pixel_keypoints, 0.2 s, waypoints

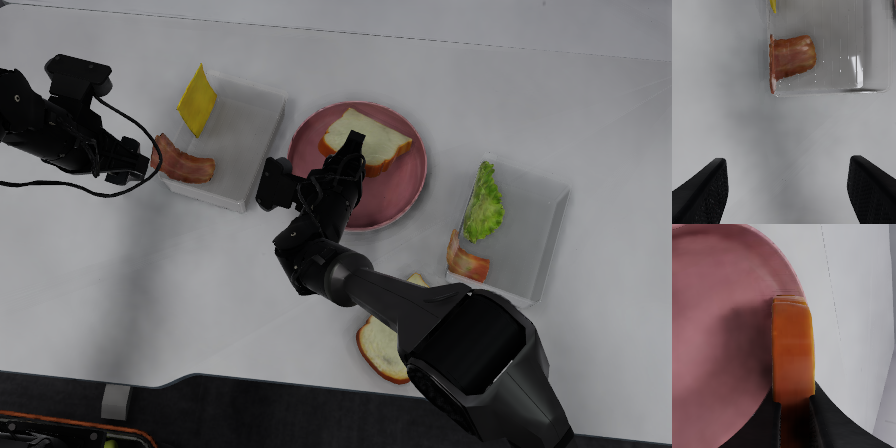R 18 -87 937, 24 -56 79, 29 -74 -61, 10. L -273 -76 836, 21 17 96, 93 27 -25, 65. Camera 923, 0 -37 -93

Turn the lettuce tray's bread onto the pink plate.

R493479504511422503516399506 L221366500310423499250395501
